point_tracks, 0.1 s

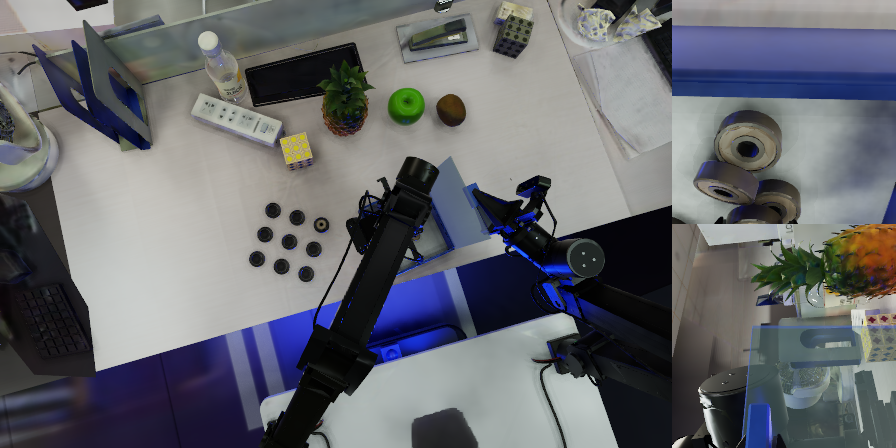R 248 -49 722, -76 -65 3, -11 19 98, 8. L 134 -7 863, 12 9 99, -37 -92 13, 21. Camera 882, 1 -13 -99
0: (529.1, 240.2, 0.718)
1: (479.8, 194.2, 0.709)
2: (472.7, 198.2, 0.736)
10: (402.1, 214.1, 0.744)
11: (395.8, 212.0, 0.866)
12: (403.5, 229.7, 0.860)

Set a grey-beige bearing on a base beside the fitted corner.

0: (528.7, 240.5, 0.719)
1: (477.9, 195.5, 0.714)
2: (472.9, 198.5, 0.734)
10: (403.6, 212.7, 0.731)
11: (397.8, 213.0, 0.851)
12: (403.7, 226.7, 0.847)
